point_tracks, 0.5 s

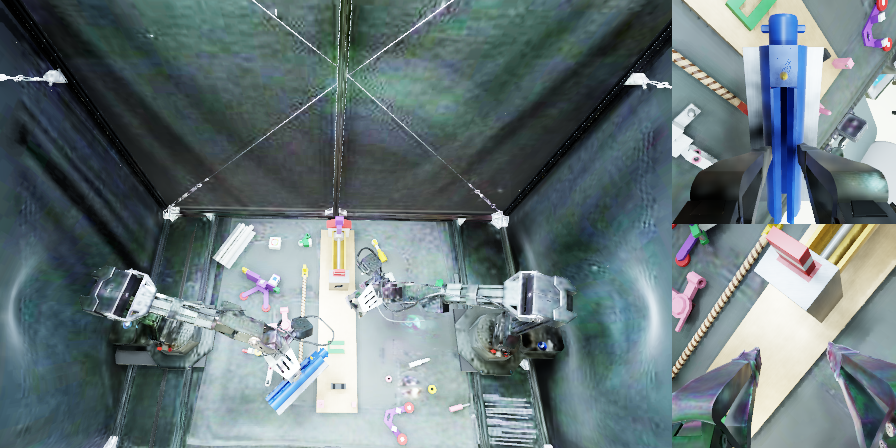R 64 207 1132, -61 12 78, 69 -41 60, 50. L -117 407 1017, 35 68 64, 60 37 -71, 21. Camera 1216, 2 -45 -89
0: (385.9, 293.5, 1.039)
1: (349.6, 298.8, 1.111)
2: (364.8, 286.7, 1.153)
10: (272.5, 353.7, 0.940)
11: (296.6, 379.0, 1.003)
12: (288.8, 369.2, 1.032)

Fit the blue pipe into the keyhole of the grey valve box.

0: (394.0, 296.6, 1.056)
1: (354.8, 301.8, 1.115)
2: (367.5, 288.6, 1.163)
10: (275.4, 344.7, 0.955)
11: (301.5, 366.1, 1.023)
12: (297.2, 362.5, 1.037)
